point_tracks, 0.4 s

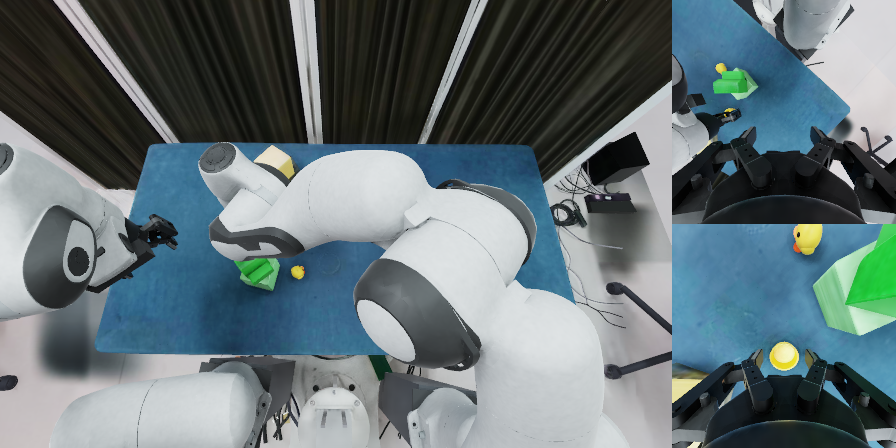R -204 6 882, 1 38 93, -62 73 -29, 66. L -352 66 624, 0 37 93, -79 57 -23, 85. Camera 851, 0 -37 -93
0: (248.1, 207.2, 0.771)
1: (270.6, 214.7, 0.894)
2: (248.6, 238.1, 0.870)
10: (110.3, 237.6, 0.513)
11: (124.8, 275.4, 0.613)
12: (175.4, 242.5, 0.636)

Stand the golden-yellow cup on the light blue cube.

0: (247.7, 207.7, 0.776)
1: (269.8, 214.7, 0.900)
2: (247.8, 238.0, 0.875)
10: (110.3, 237.5, 0.513)
11: (125.0, 275.3, 0.613)
12: (175.4, 242.5, 0.636)
